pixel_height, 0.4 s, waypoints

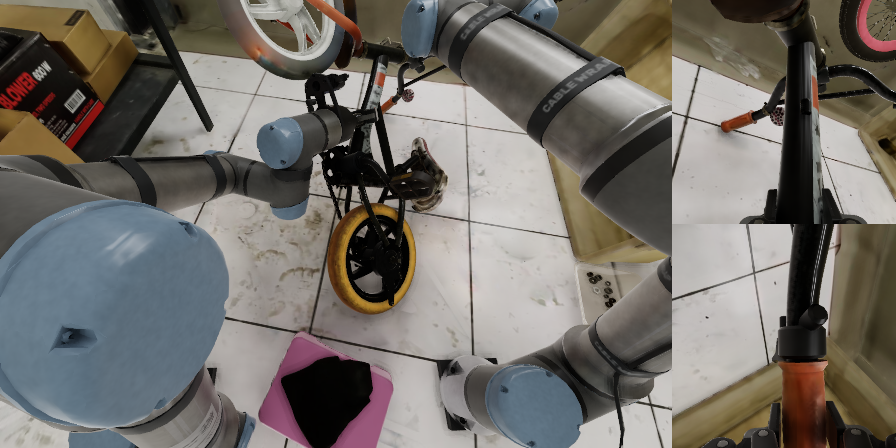R 418 413 665, 62 72 31, 20 -53 82, 33. L 82 486 535, 57 43 70, 79 -54 -30, 32. Camera 741, 1 90 44, 100 -2 0

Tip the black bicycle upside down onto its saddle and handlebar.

R515070291501500516468 L382113265498500516468
